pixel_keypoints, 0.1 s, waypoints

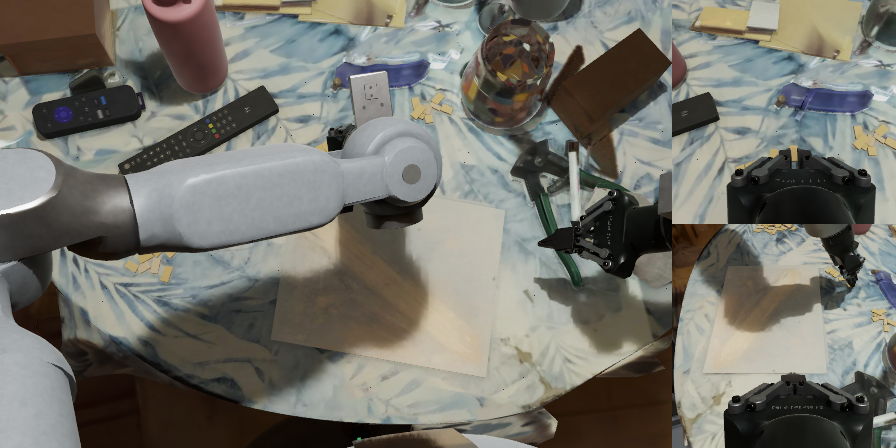R 240 23 948, -57 13 81, 16 -95 26, 0. L 28 -125 1079, -8 -24 97, 99 -15 4, 9. Camera 1018, 0 -27 -96

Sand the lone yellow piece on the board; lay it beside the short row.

R795512500705543500707518500 L530378501528357501512359501
